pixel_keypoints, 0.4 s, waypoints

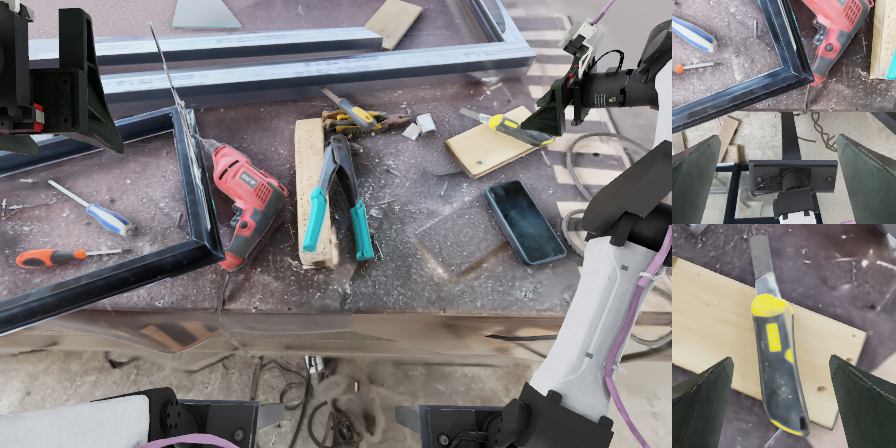R 392 -221 654, -63 -21 75, 63 -70 33, 71. L -267 -85 332, 3 0 100, 100 -2 -3, 87. Camera 570, -1 -46 -89

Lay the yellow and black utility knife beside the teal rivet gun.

R758348550678368546696332542 L110303500
